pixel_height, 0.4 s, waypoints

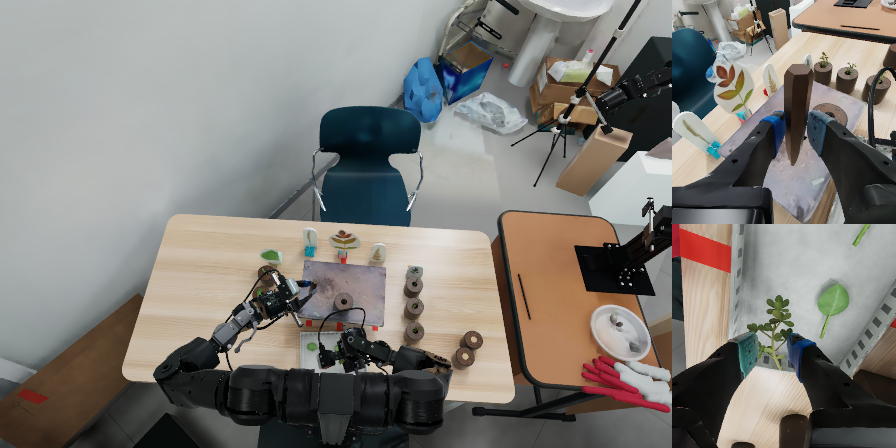R 71 1261 293, 0 100 0, -27 0 96, 21. L -41 1049 439, 81 27 52, 51 13 -85, 17. Camera 1309, 2 85 52, 100 -2 0

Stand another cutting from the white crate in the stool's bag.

R351341136510524549497 L312287260500500500483
